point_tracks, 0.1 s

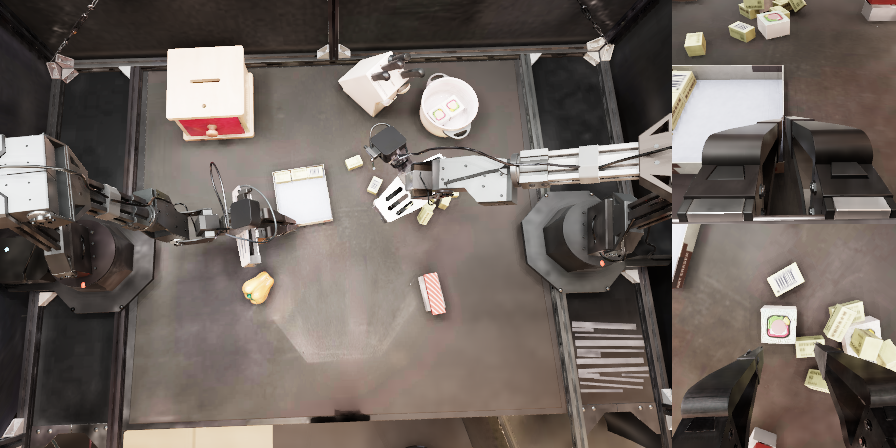R 117 -51 879, -19 7 98, 78 -59 19, 41. L -90 1 911, 89 -4 45, 15 96 -22, 1. Camera 917, 0 -22 -98
0: (419.5, 188.0, 0.761)
1: (384.6, 206.7, 0.873)
2: (408.6, 188.3, 0.885)
10: (231.1, 227.2, 0.857)
11: (291.7, 229.7, 0.909)
12: (290.4, 219.7, 0.913)

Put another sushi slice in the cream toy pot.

0: (414.8, 191.8, 0.765)
1: (379.6, 207.9, 0.876)
2: (403.7, 190.7, 0.888)
10: (231.2, 227.4, 0.857)
11: (291.7, 229.6, 0.909)
12: (290.4, 219.9, 0.913)
